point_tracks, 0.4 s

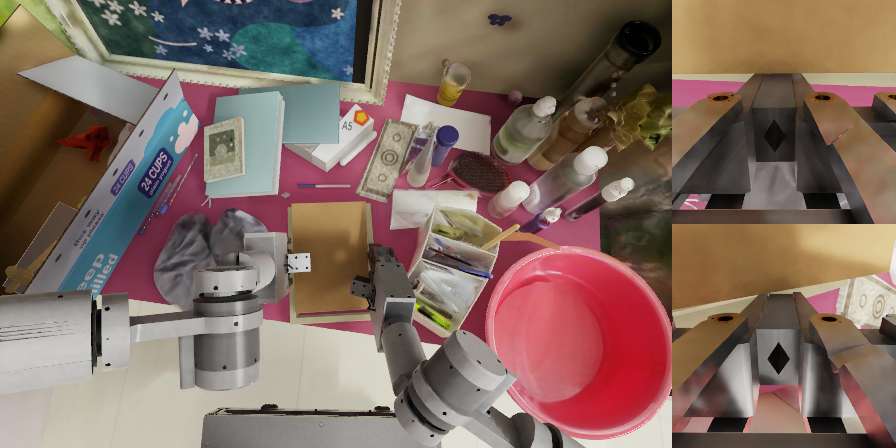R 69 52 744, -5 -41 91, 7 -91 -41, 0. L -86 62 738, 5 3 100, 4 100 -3, 0. Camera 775, -1 -27 -96
0: (386.4, 291.4, 0.635)
1: (374.8, 258.4, 0.748)
2: (376.1, 248.3, 0.740)
10: (273.2, 263.9, 0.618)
11: (286.8, 265.3, 0.737)
12: (286.4, 253.8, 0.738)

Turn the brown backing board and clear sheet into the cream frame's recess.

0: (387.5, 294.0, 0.634)
1: (375.4, 260.6, 0.747)
2: (376.6, 250.5, 0.739)
10: (274.9, 266.6, 0.620)
11: (288.4, 267.4, 0.739)
12: (288.1, 255.9, 0.740)
